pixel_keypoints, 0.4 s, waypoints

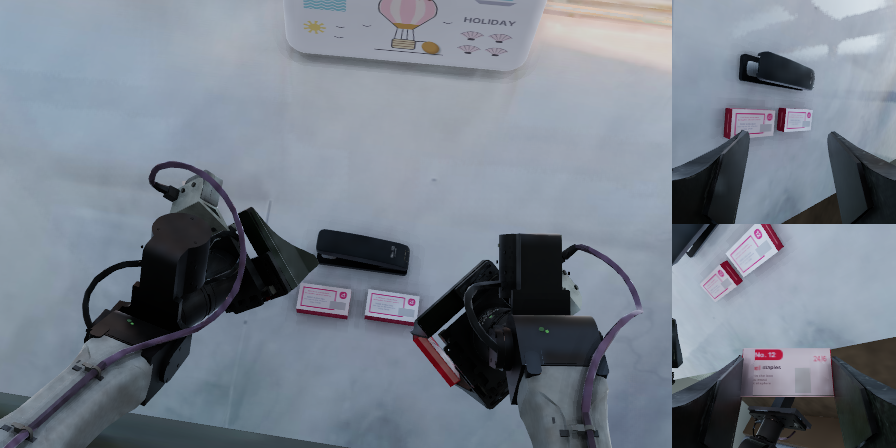R 118 139 924, -20 5 98, 63 77 8, 67. L -57 50 986, 55 -39 74, 70 -28 -66, 64. Camera 1033, 0 -41 -91

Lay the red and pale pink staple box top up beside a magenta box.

R647745514593634501648693515 L361583506428493535363517507
